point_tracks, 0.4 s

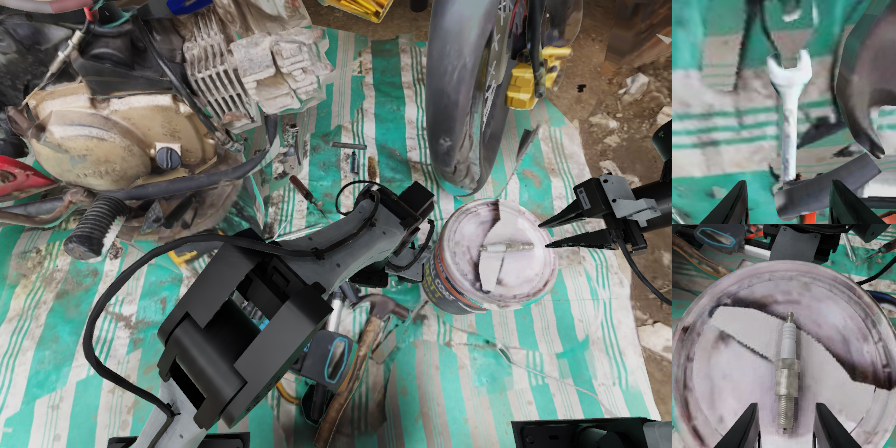R 312 15 476, -71 33 63, -12 -93 35, 27. L 54 89 656, -7 38 92, -11 92 -39, 41. Camera 715, 1 -39 -92
0: (664.3, 203.4, 0.401)
1: (559.3, 250.0, 0.468)
2: (547.7, 219.1, 0.484)
10: (373.9, 250.1, 0.545)
11: (362.3, 284.2, 0.644)
12: (364.6, 254.2, 0.668)

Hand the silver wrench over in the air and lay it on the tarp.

0: (664.3, 203.6, 0.401)
1: (559.1, 250.1, 0.467)
2: (547.5, 219.2, 0.484)
10: (365.4, 260.4, 0.601)
11: (350.2, 292.2, 0.695)
12: (352.7, 264.1, 0.722)
